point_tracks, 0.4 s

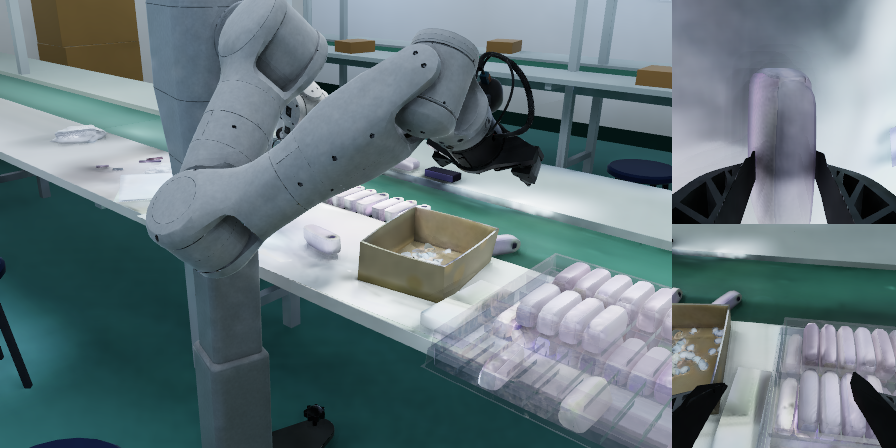R 235 -70 919, 49 33 81, 79 22 -57, 82. L -129 -64 1615, -23 78 58, -63 -58 53, 37. Camera 557, 0 -93 -36
0: (474.4, 137.8, 0.823)
1: (469.0, 168.5, 0.949)
2: (536.7, 180.9, 0.890)
10: (293.4, 157.7, 1.545)
11: (277.4, 192.0, 1.630)
12: (290.8, 204.7, 1.600)

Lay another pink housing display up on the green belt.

10: (293.1, 150.2, 1.539)
11: (278.6, 186.4, 1.620)
12: (288.9, 196.2, 1.597)
